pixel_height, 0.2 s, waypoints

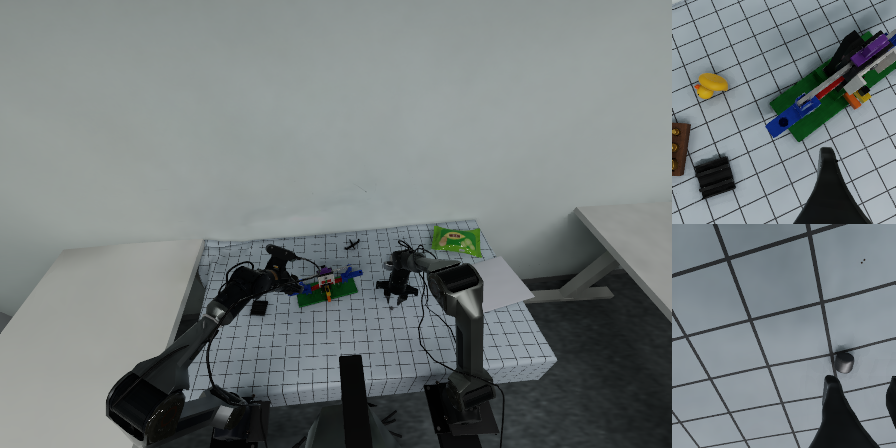R 184 927 442, -4 99 -16, 97 0 -24, 28. L -160 713 410, 23 84 49, 91 -1 -41, 39. Camera 984, -2 75 66, 100 3 0

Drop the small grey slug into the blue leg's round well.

R393304031499503500501 L290280271501501500501
